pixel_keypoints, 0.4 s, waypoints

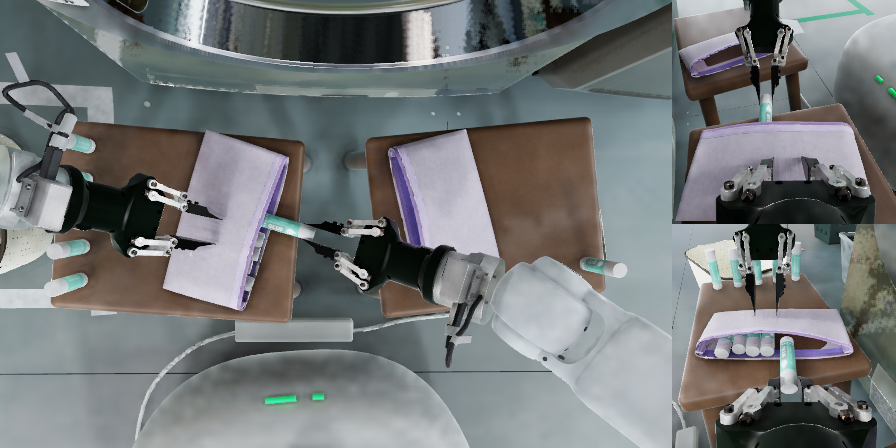R -34 12 689, -83 -25 49, 28 -96 -1, 18. L -157 8 661, 63 17 75, -28 96 1, 30. Camera 956, 6 3 -100

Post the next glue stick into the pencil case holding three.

R533547499451520498456499499 L286482500371535500381483500
